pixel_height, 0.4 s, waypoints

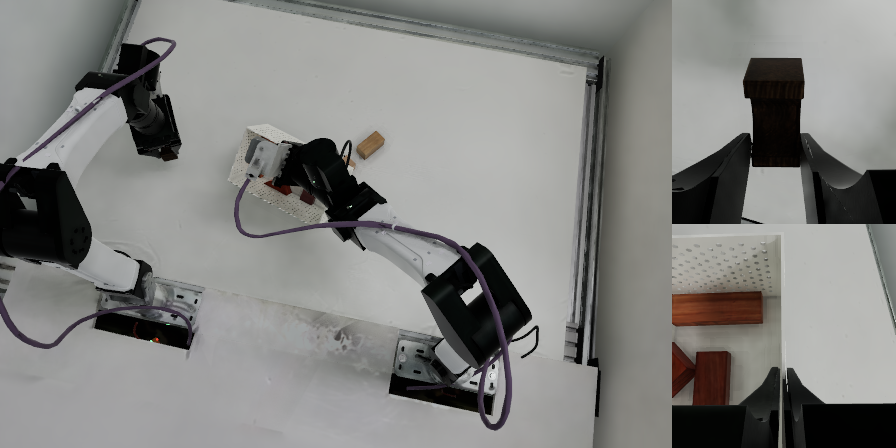R -84 836 381, -63 41 66, 39 -57 72, 2. L -345 904 411, -11 97 22, 96 4 29, 29. Camera 998, 0 96 27, 100 0 0

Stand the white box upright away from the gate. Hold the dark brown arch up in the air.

R263130172534494484498 L134152101503503497484
